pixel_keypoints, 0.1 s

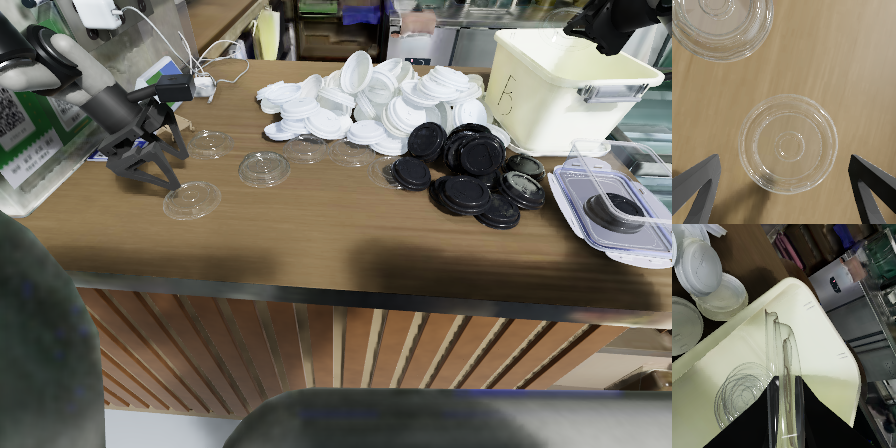R 398 -331 556, -20 -29 94, 55 -82 -14, 10. L -247 -88 514, 44 60 67, 18 67 -72, 82. Base. Camera 373, 1 -70 -72

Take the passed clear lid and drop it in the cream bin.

R814173508734219507743200509 L274328508338453507348394510 B500500500
